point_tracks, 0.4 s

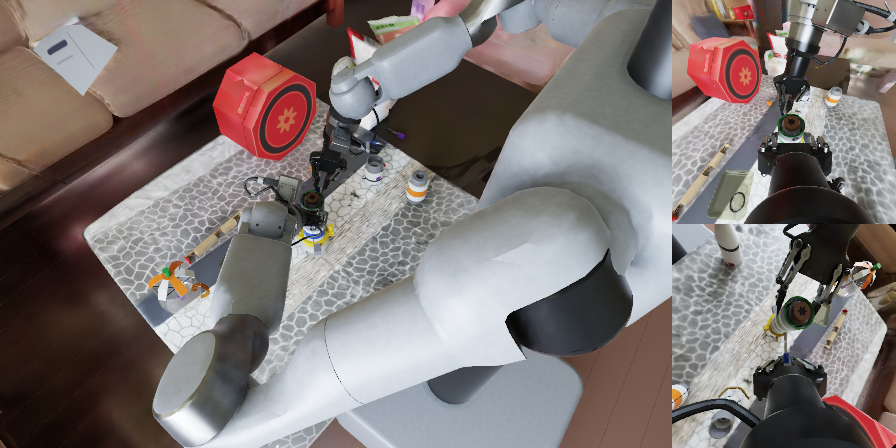R -46 -85 1123, -27 64 72, -96 -22 -17, 12. L -55 -33 1050, 23 -14 96, 95 26 -19, 56. Camera 992, 0 -58 -82
0: (330.4, 156.3, 1.037)
1: (324.0, 192.6, 1.126)
2: (312.0, 189.7, 1.121)
10: (297.5, 216.4, 0.935)
11: (328.2, 214.4, 1.043)
12: (298.6, 206.5, 1.057)

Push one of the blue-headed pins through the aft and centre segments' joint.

0: (329.3, 163.2, 1.024)
1: (320.9, 199.4, 1.111)
2: (313.2, 197.7, 1.108)
10: (297.3, 216.7, 0.934)
11: (319.9, 212.4, 1.046)
12: (306.3, 208.8, 1.053)
